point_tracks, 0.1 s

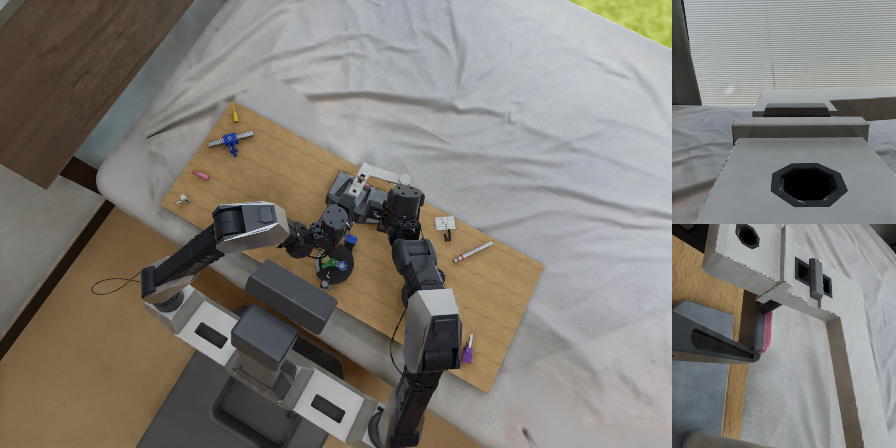R 133 -66 988, -3 -50 87, 32 -83 -46, 34. L 61 -97 1039, 45 -76 46, 88 46 -11, 52. Camera 1229, 0 -23 -97
0: (396.5, 221.0, 0.884)
1: (384.6, 206.8, 1.001)
2: (392.7, 188.6, 0.976)
10: (338.7, 221.7, 0.984)
11: (371.0, 193.6, 1.035)
12: (346.9, 181.4, 1.043)

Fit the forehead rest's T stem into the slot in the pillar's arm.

0: (396.6, 221.0, 0.884)
1: (384.8, 206.6, 1.000)
2: (392.7, 188.9, 0.976)
10: (338.7, 221.4, 0.983)
11: (373.3, 194.5, 1.035)
12: (344.4, 179.9, 1.044)
